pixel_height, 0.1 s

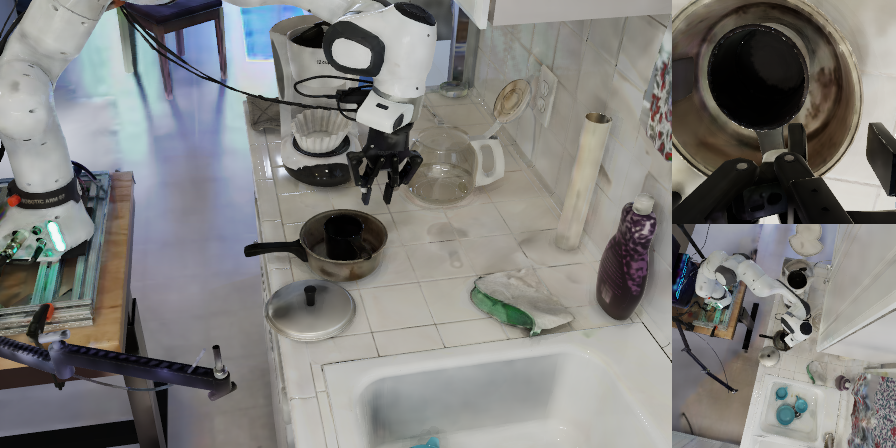R 74 739 1101, -15 99 -3, 95 15 28, 35. Camera 870, 0 59 81, 100 0 0

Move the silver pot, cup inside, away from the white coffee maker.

R378199126498504503499
